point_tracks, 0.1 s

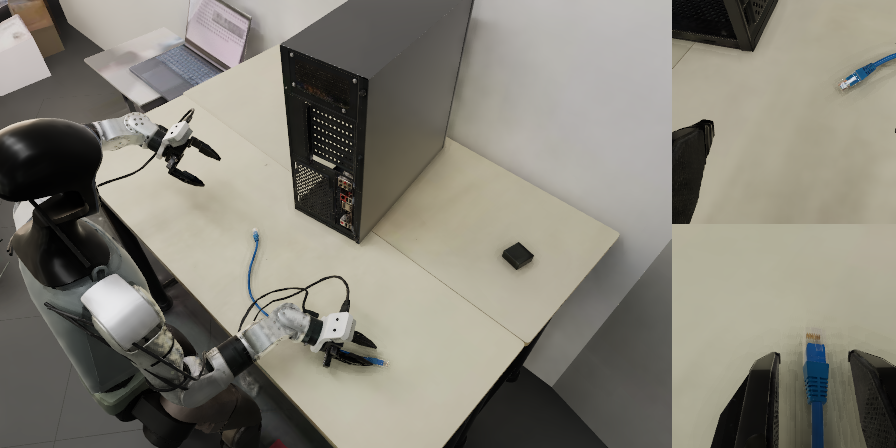R 60 244 950, 90 40 17, -26 80 -54, 28. L -286 -120 1129, 84 49 24, -30 78 -54, 75. Camera 905, 0 -66 -75
0: (310.1, 330.2, 0.930)
1: (371.0, 341.8, 0.963)
2: (365.3, 366.0, 0.937)
10: (158.0, 141.7, 1.099)
11: (198.2, 185.9, 1.103)
12: (216.8, 154.9, 1.155)

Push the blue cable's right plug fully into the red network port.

0: (311.9, 333.7, 0.933)
1: (372.4, 345.6, 0.964)
2: (367.2, 367.5, 0.943)
10: (158.0, 141.6, 1.100)
11: (198.1, 186.0, 1.103)
12: (216.9, 154.7, 1.155)
